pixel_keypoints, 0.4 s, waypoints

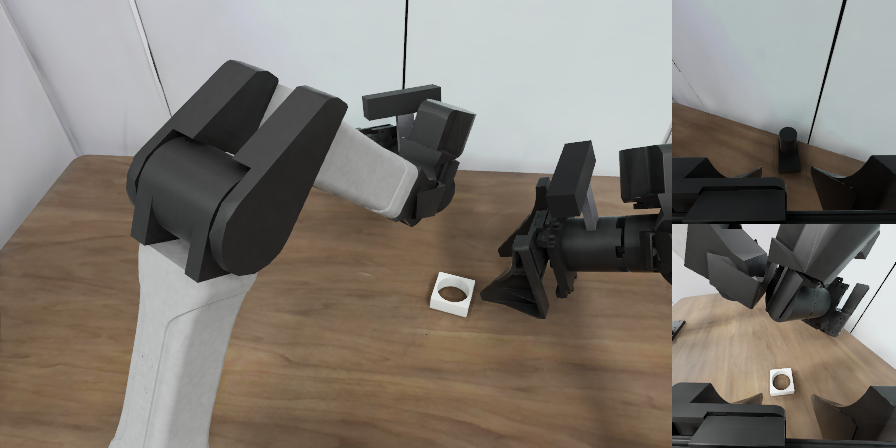R 198 60 630, -77 4 63, 47 -63 62, 74. L 71 -71 772, -21 -39 90, 97 -20 14, 74. Camera 558, -5 -71 -70

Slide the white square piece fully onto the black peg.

R758590533644638515659554518 L579483530577428524519447522
